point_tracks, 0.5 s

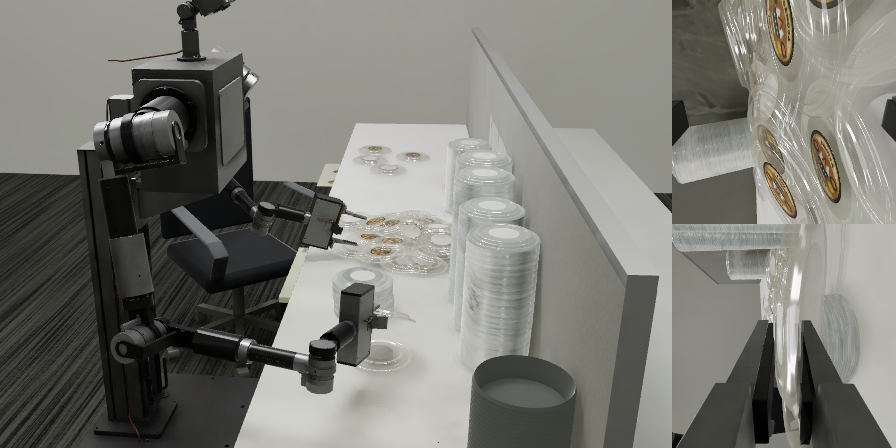R 86 189 1692, 38 -15 91, -6 98 18, 7. L 66 20 2324, 92 23 32, -32 91 27, 80. Camera 894, 0 -94 -34
0: (355.8, 323.9, 1.582)
1: (375.6, 303.7, 1.689)
2: (374.8, 315.3, 1.694)
10: (321.2, 221.5, 2.285)
11: (352.5, 245.4, 2.337)
12: (363.3, 215.5, 2.310)

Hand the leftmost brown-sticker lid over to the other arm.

0: (354.8, 342.3, 1.591)
1: (374.5, 322.4, 1.699)
2: (373.9, 331.0, 1.702)
10: (328.4, 221.7, 2.305)
11: (358.3, 246.2, 2.360)
12: (370.1, 216.3, 2.332)
